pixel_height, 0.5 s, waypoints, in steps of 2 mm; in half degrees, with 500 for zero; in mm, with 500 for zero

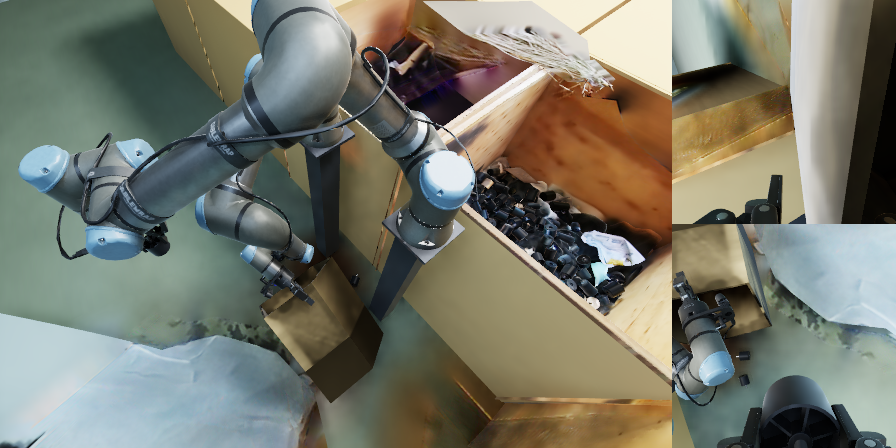R -464 712 347, 8 100 -1, -90 7 -44, 47. L -100 1199 334, 73 48 -49, -22 84 50, 25. Camera 1674, 0 87 49, 100 0 0

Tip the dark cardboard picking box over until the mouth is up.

R154243481500500500460 L315307244506500505499
